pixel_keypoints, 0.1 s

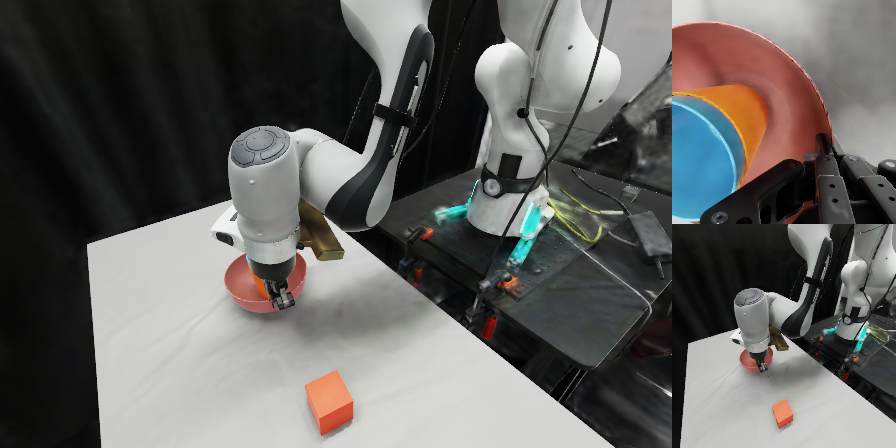R -111 147 625, -7 71 70, 44 65 -61, 3. Camera 528, -3 -82 -56

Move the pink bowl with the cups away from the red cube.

R439555500439600510447628489
